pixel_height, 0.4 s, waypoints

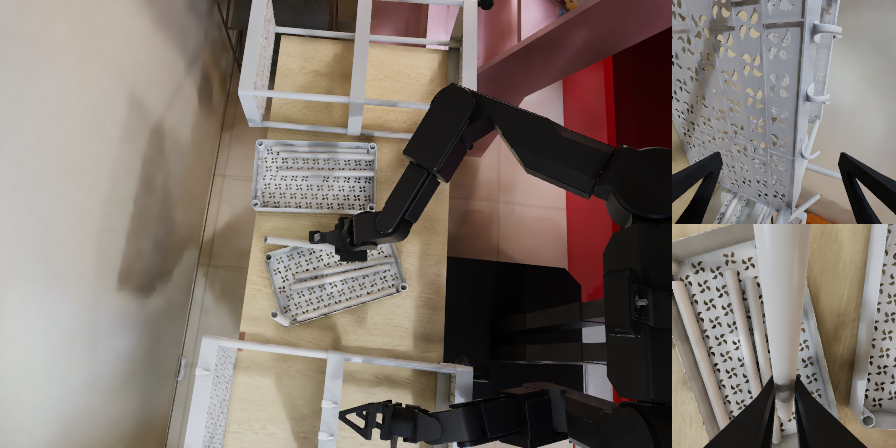R 13 1170 257, -33 94 -1, -4 0 100, 15. L 40 1095 -115, -92 38 10, -38 -92 3, 99. Camera 1285, 0 97 26, 100 0 0

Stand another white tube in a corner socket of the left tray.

R295247142497501552485 L353414191500500500501
